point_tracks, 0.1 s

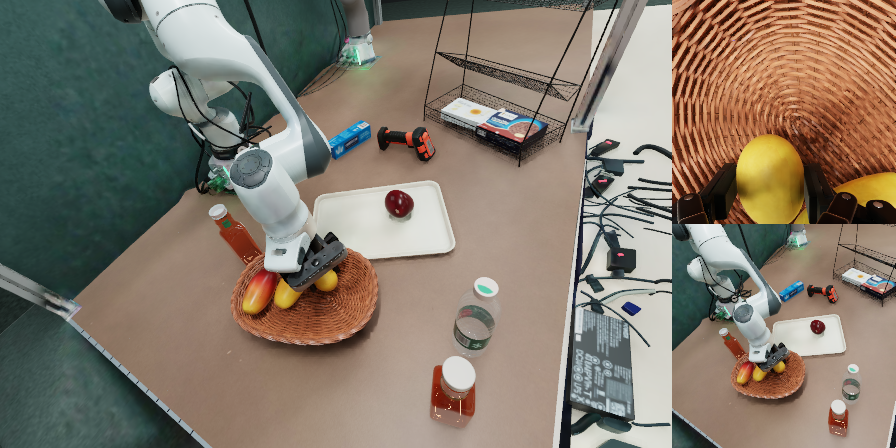R -28 131 707, 28 60 75, -78 60 -19, 53. Camera 635, -21 -65 -73
0: (306.5, 252.1, 0.617)
1: (336.3, 268.9, 0.713)
2: (312.2, 288.2, 0.700)

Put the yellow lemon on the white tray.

0: (307.9, 251.4, 0.613)
1: (331.3, 273.2, 0.707)
2: (320.7, 282.0, 0.701)
